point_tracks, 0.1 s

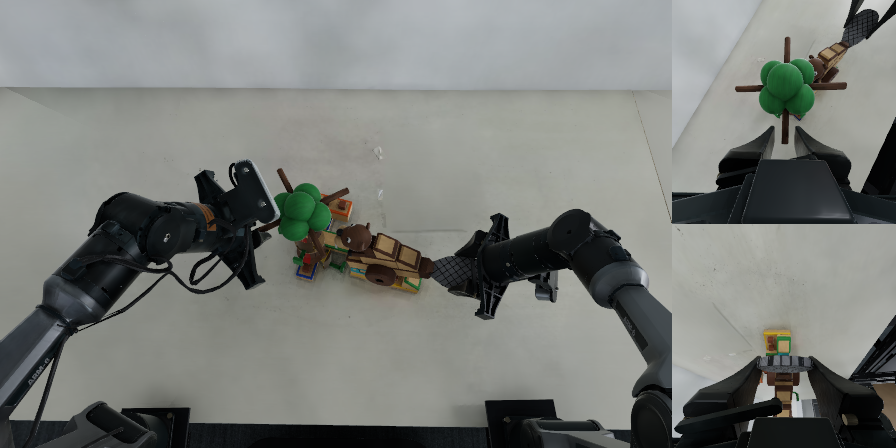R 203 79 765, -44 26 86, -28 87 -41, 56. L -111 7 672, 36 2 93, 45 87 -19, 24. Camera 849, 0 -42 -91
0: (519.5, 258.4, 0.662)
1: (465.7, 252.0, 0.780)
2: (457.6, 295.0, 0.749)
10: (205.7, 227.7, 0.560)
11: (264.1, 242.4, 0.668)
12: (251.2, 215.1, 0.676)

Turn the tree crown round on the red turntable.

0: (509.0, 245.7, 0.636)
1: (460.0, 242.9, 0.757)
2: (451.5, 285.5, 0.729)
10: (211.2, 228.4, 0.574)
11: (267.5, 243.5, 0.681)
12: (254.5, 216.4, 0.690)
